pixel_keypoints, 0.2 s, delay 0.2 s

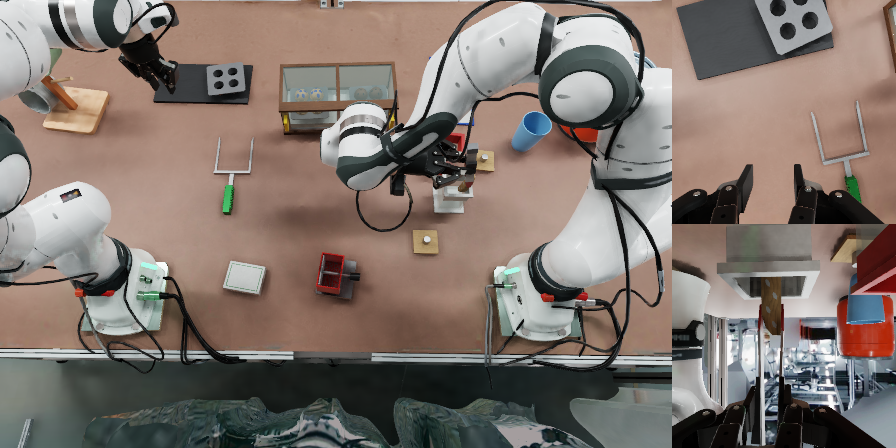R 314 -139 936, 99 9 14, 3 -93 36, 27. L -428 -340 981, 0 35 93, 96 24 -10, 41. Camera 1034, -1 -36 -93

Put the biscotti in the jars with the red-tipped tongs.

R579416542626435541625413538 L307241500339300500319293500
